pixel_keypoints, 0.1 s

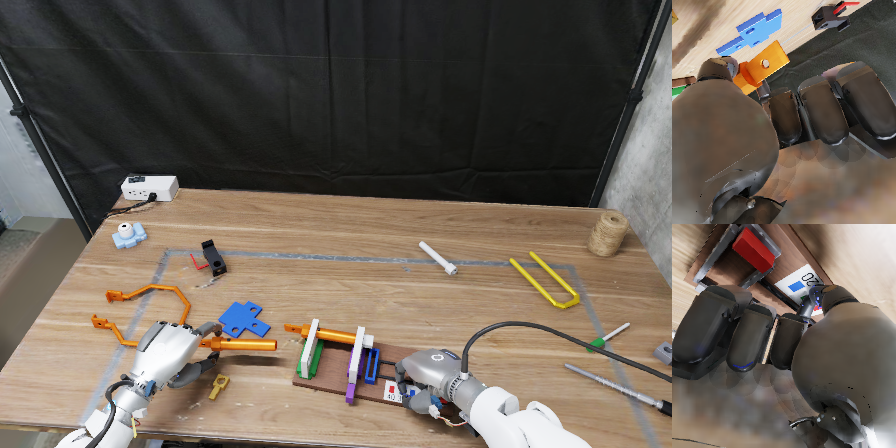R 125 325 870, -10 68 72, 5 73 -68, 0, tips -63 -159 224, -63 -162 224, -31 -138 134, -12 -143 127, 7 -146 125. L -235 236 894, 27 14 95, 4 -99 14, 25, tips -51 154 219, -52 190 220, -18 147 127, 0 152 117, 17 159 112. Camera 836, 1 -75 -66

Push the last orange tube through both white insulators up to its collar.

R580719503565755500567770500t499501500i500500500 L362691508399671503397686509t500500500r500500500
